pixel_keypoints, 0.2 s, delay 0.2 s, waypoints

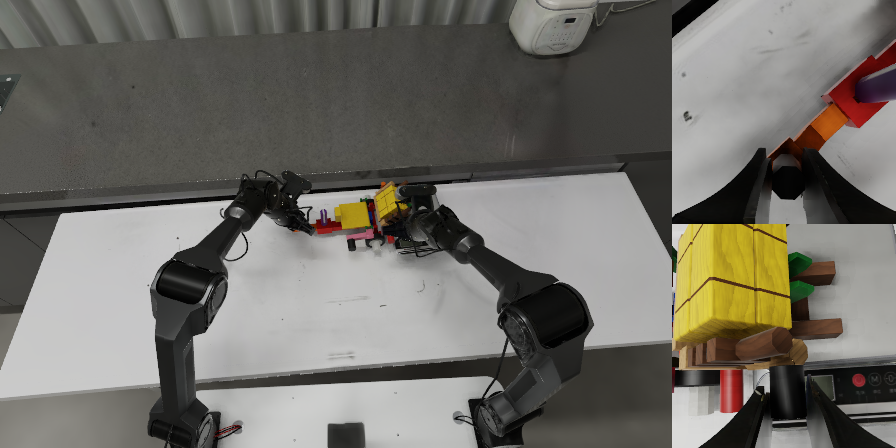R 176 12 973, -6 4 100, 99 -9 6, 18. L -101 -4 1023, 23 24 94, 80 51 -33, 16. Camera 933, -2 -53 -85

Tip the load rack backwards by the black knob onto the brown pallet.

R590507510572510509581509508 L443478500464500503457494498
